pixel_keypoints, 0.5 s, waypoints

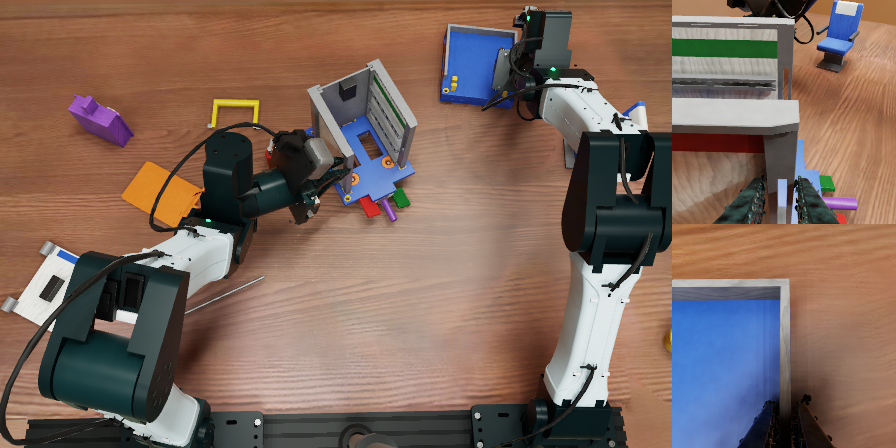R 316 -279 1002, 9 -39 92, 99 12 -4, 5. L 7 -82 827, 86 -32 39, 45 84 -29, 12. Camera 899, 0 -33 -95

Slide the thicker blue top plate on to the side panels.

R721311391688288402700287403 L430454500508425502502408498
